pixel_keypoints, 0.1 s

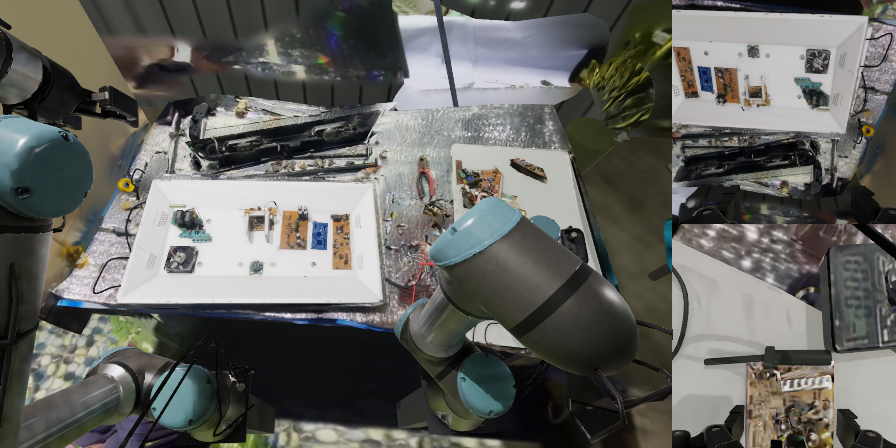R 455 177 1050, 0 52 85, -36 -80 49, 78. L -372 -166 583, 0 4 100, -100 5 0, 88. Camera 1002, 0 -53 -85

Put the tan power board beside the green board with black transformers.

R670565503662610505644570500 L216304500
